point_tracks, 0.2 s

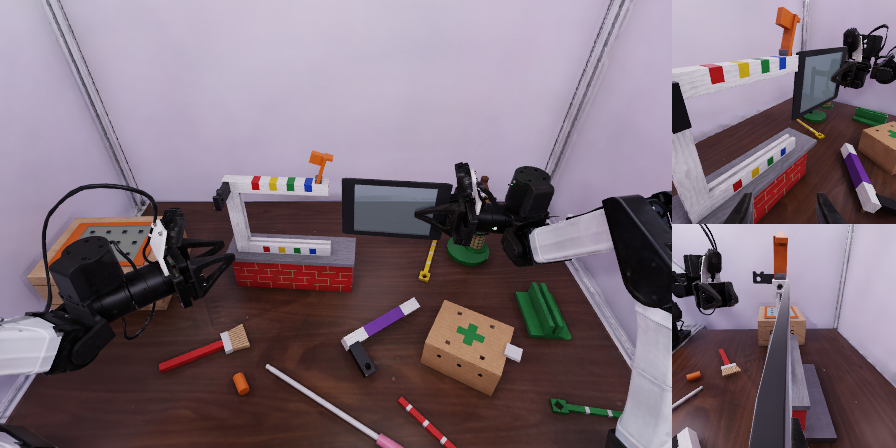R 162 -21 723, -99 -7 10, 12 -68 72, 4. L -190 48 637, 80 -37 47, 60 50 -62, 38. Camera 663, -1 -77 -64
0: (487.5, 217.6, 0.711)
1: (422.1, 217.2, 0.714)
2: (421.6, 208.7, 0.732)
10: (147.1, 285.4, 0.581)
11: (229.1, 263.2, 0.619)
12: (214.6, 243.7, 0.656)

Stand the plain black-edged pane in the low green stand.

0: (486.3, 224.4, 0.718)
1: (421.7, 225.8, 0.720)
2: (420.8, 219.1, 0.735)
10: (147.1, 285.4, 0.581)
11: (229.2, 263.2, 0.619)
12: (214.5, 243.5, 0.656)
